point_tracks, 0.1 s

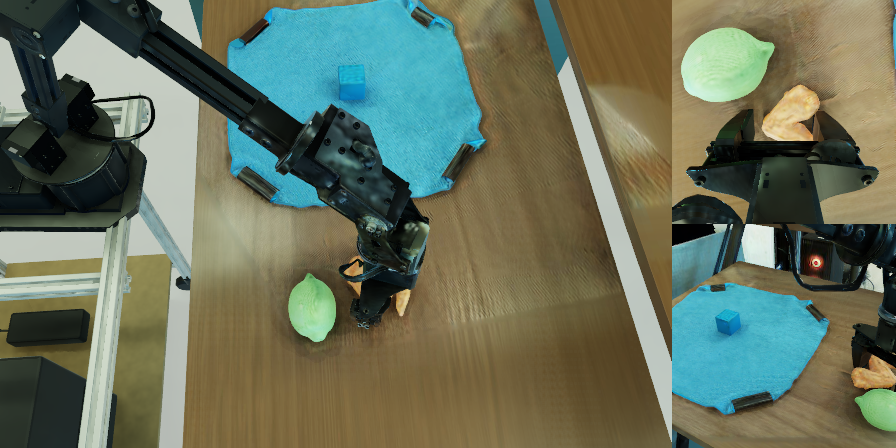R 38 60 546, 2 47 88, 28 -85 44, 55. Camera 530, -1 -45 -89
0: (381.2, 229.8, 0.439)
1: (365.3, 323.2, 0.529)
2: (384.5, 252.9, 0.562)

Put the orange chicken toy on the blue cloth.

0: (378.9, 233.9, 0.443)
1: (361.0, 325.1, 0.533)
2: (381.4, 254.9, 0.566)
